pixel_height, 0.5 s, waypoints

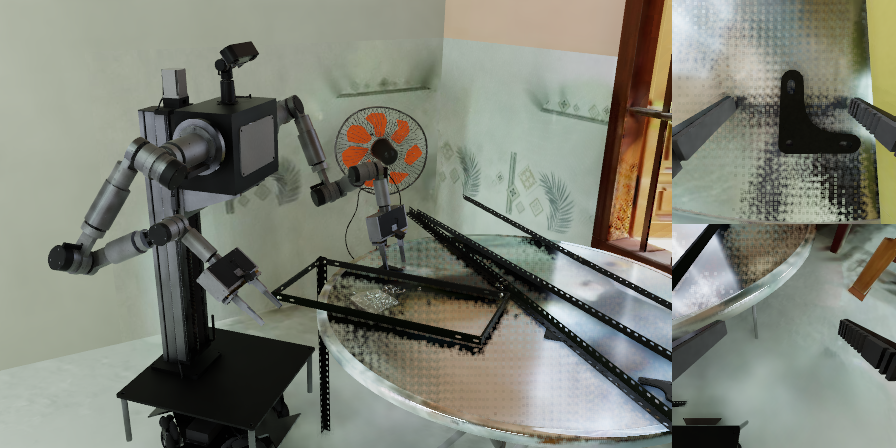R -164 743 1412, 73 63 -28, -33 -3 -94, 92. L 187 827 1899, 19 97 -15, -60 0 -80, 92. Camera 845, 0 34 94, 100 0 0

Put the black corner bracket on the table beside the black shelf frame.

R269311105500500500500 L395264016500500500453
